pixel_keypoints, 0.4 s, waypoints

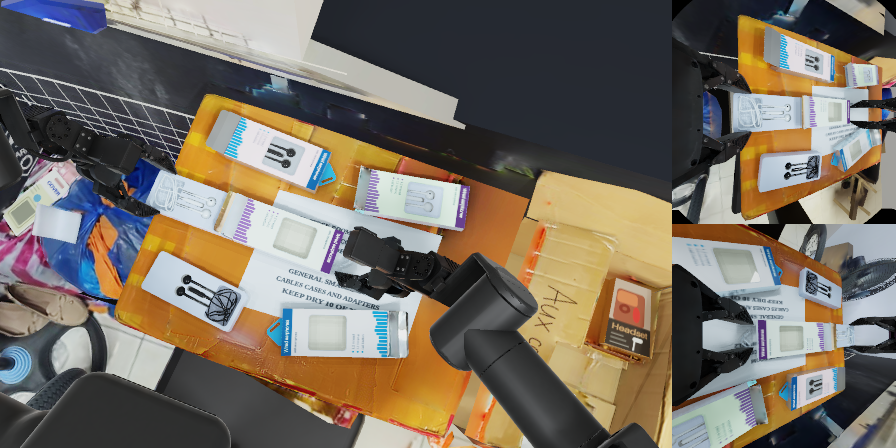R 23 62 991, -54 -3 84, 36 -91 20, 46. L -308 -57 1007, 48 35 81, -34 92 -20, 72. Camera 1001, 0 -21 -98

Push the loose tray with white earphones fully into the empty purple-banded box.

R555563500507576501518529499 L283412502327484503344427500
